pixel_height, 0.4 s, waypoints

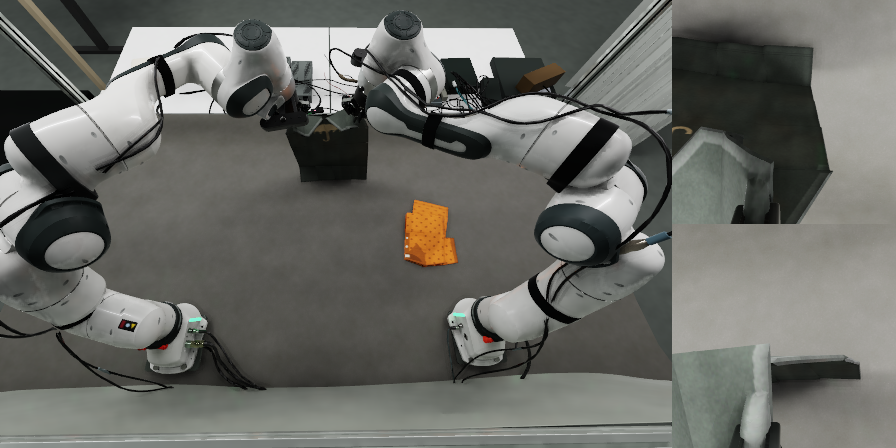R 78 645 633, -14 95 29, 99 16 -5, 12. L -123 657 636, 6 94 33, -99 11 -13, 12. Camera 1060, 2 92 39, 100 -2 0

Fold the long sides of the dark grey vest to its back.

R361113440502502497488 L294113438497503497488
